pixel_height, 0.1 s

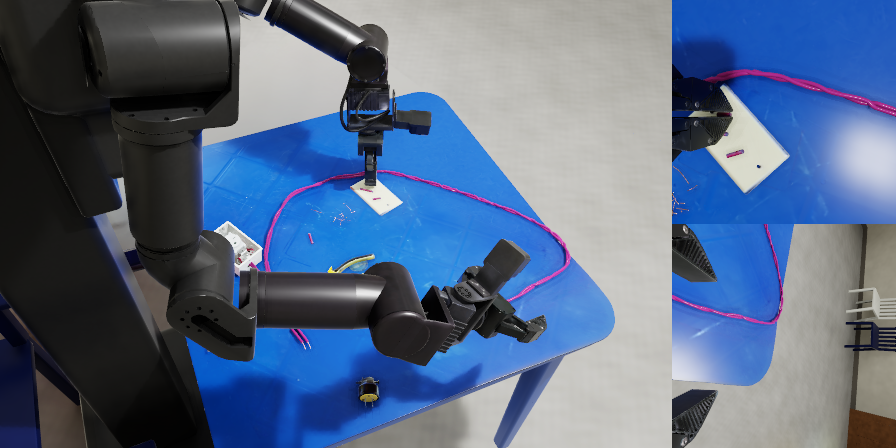R 319 880 559, 65 58 49, 59 1 -80, 103. L 83 1019 976, 4 100 0, -10 1 -99, 5. Camera 1040, 0 77 64, 100 0 0

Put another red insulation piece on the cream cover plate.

L369180025500500500512
